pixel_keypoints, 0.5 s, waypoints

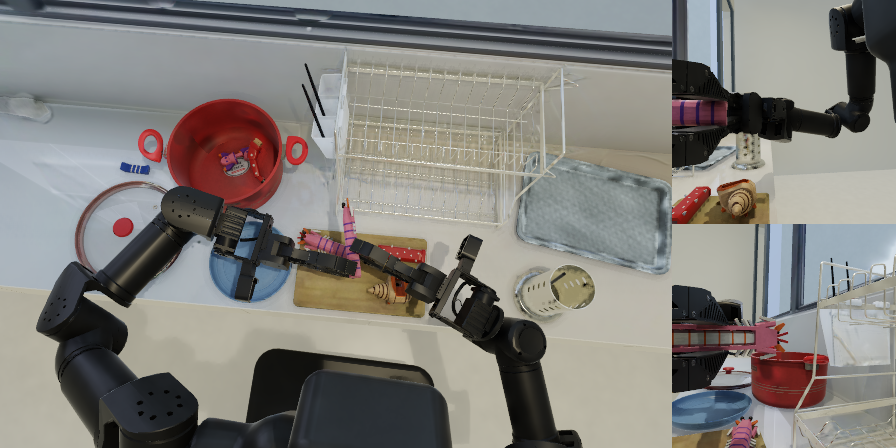R 42 48 852, -88 -45 14, 1 26 96, 29. L 27 88 841, 97 23 -8, 2 26 97, 29. Camera 1019, 0 -29 -96

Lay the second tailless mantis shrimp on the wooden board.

R576579500522531488521542511 L455546501513569484514566517
